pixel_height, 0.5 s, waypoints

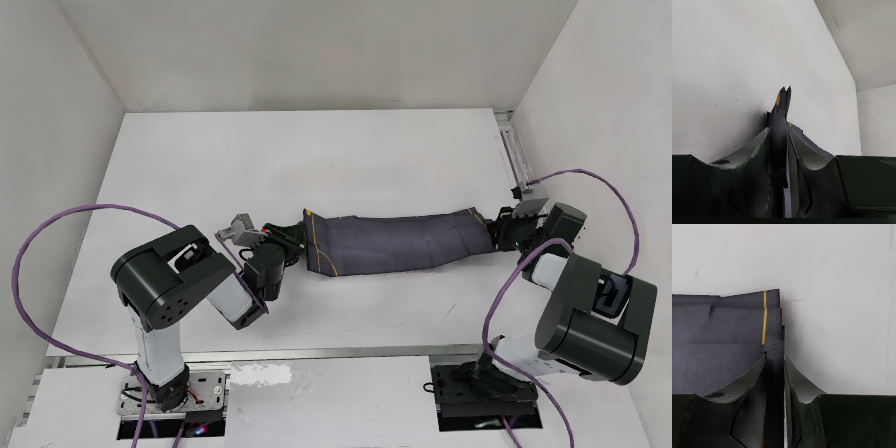R 380 789 454, -18 49 85, 98 7 17, 12. L -81 788 445, 12 20 97, 55 -83 10, 12. Camera 856, 1 87 50, 100 -1 0

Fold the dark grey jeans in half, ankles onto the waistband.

R498213098514499496488 L295232053498499505488
